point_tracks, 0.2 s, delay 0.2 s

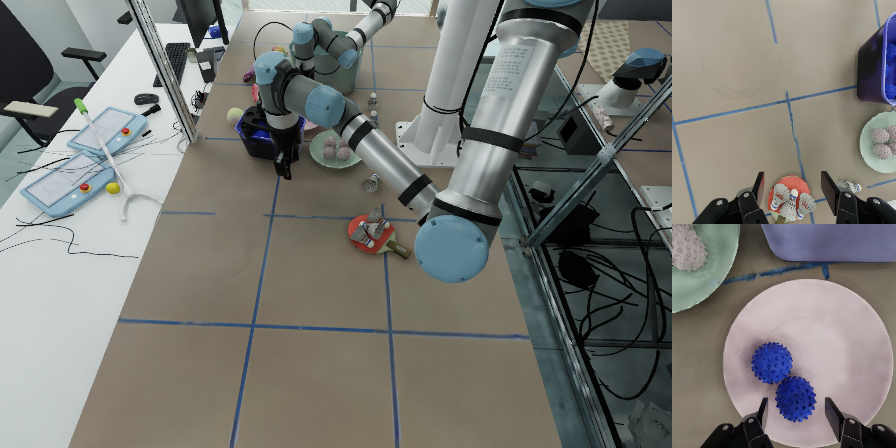R -126 -536 1516, -1 57 82, -98 -19 12, 70. L -124 -157 954, 1 52 86, 24 -83 50, 69. Camera 988, 1 -58 -82
0: (305.9, 78.4, 1.417)
1: (317.4, 104.8, 1.510)
2: (297.8, 101.9, 1.521)
10: (285.8, 136.2, 0.851)
11: (296.3, 156.2, 0.976)
12: (286.5, 180.1, 0.932)

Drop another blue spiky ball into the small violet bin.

0: (306.4, 82.8, 1.434)
1: (317.2, 108.6, 1.527)
2: (298.8, 105.8, 1.537)
10: (285.8, 136.2, 0.851)
11: (296.3, 156.0, 0.977)
12: (286.4, 180.2, 0.931)
